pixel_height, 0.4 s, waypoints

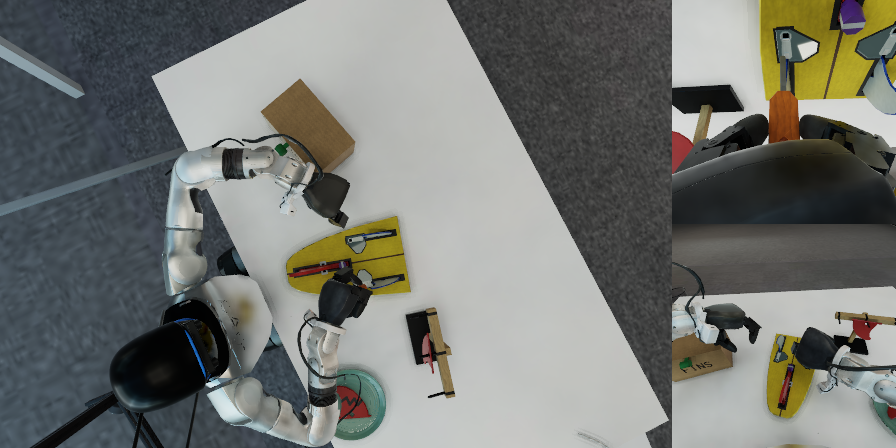R 57 921 -112, 60 80 6, -11 1 99, 23, tips -23 66 121, -23 104 122, -53 48 55. L -31 883 66, -18 93 -31, 79 -5 -61, 38, tips 26 58 122, 30 113 119, 58 47 55. Camera 1049, 0 100 4, 100 0 0

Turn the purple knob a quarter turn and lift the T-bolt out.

R392351166503493495477i500500500m500500500 L339253085534455490497t500500500i500500500
